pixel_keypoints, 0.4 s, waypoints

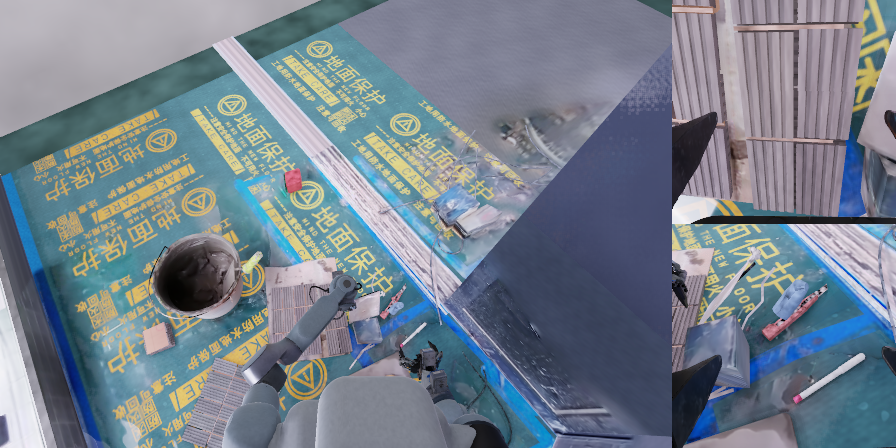R 270 414 1247, -13 -39 91, 99 -14 8, 101. L 0 359 1456, -9 49 87, 98 -10 16, 101. Camera 1520, -2 -48 -88

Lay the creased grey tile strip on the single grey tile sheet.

L502625533513634531484640531
